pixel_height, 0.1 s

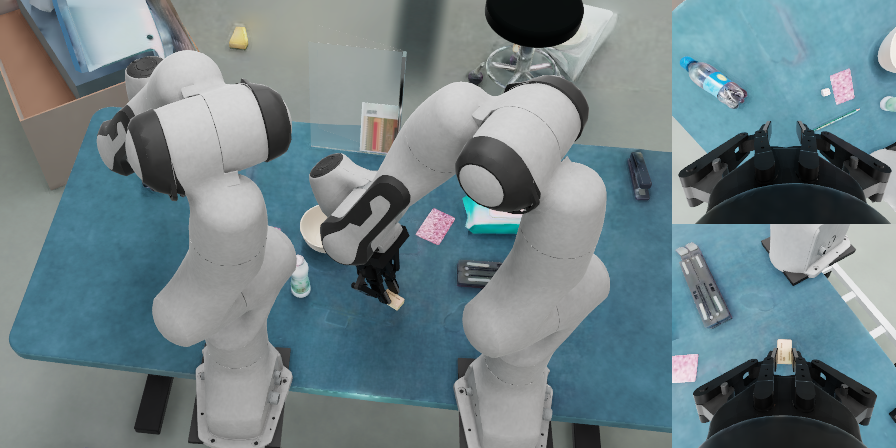R 104 1429 869, 37 89 -25, -58 2 -81, 21. L -332 1350 1079, 0 100 0, 81 0 -59, 40. Camera 1492, 0 81 59, 100 0 0

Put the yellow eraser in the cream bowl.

R363254090497500499479 L175184143500500500499
